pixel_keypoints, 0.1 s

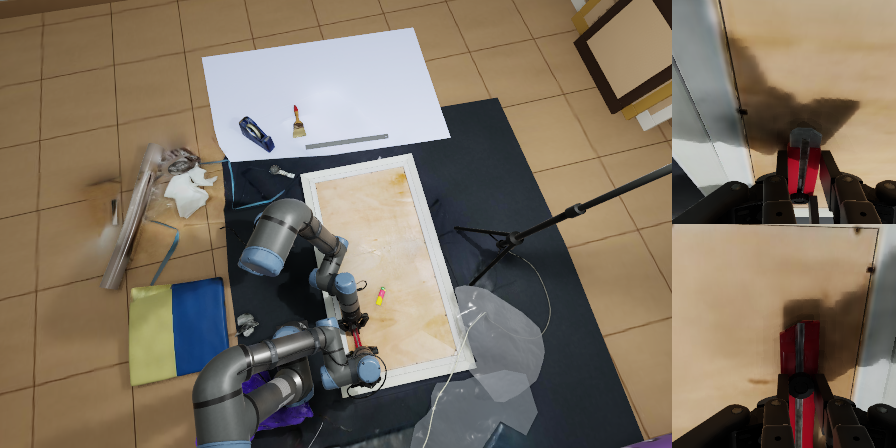R 99 525 1291, -2 20 98, -97 24 -7, 19. L 81 456 1318, 15 80 58, 97 -24 7, 24. Camera 1435, 0 -28 -96

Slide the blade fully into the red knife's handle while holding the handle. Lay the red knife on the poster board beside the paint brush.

R527698500527687499521690500 L515633500521659499517661501
